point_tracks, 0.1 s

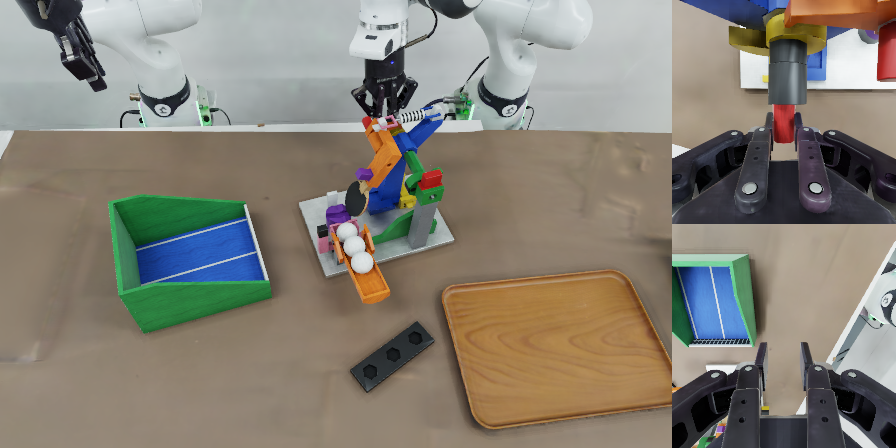R -378 -233 836, 11 54 84, -32 -78 54, 29. L 99 -204 1077, 7 76 65, -95 26 -20, 21. Camera 896, 2 -58 -82
0: (55.3, 10.6, 0.735)
1: (98.2, 86.9, 0.823)
2: (95.9, 67.4, 0.849)
10: (384.2, 68.1, 0.999)
11: (375.3, 126.2, 1.072)
12: (394.0, 121.8, 1.081)

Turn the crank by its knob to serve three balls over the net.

0: (55.1, 10.6, 0.735)
1: (98.0, 86.8, 0.823)
2: (95.8, 67.5, 0.849)
10: (382.1, 68.9, 0.996)
11: (378.0, 126.1, 1.072)
12: (387.2, 124.0, 1.076)
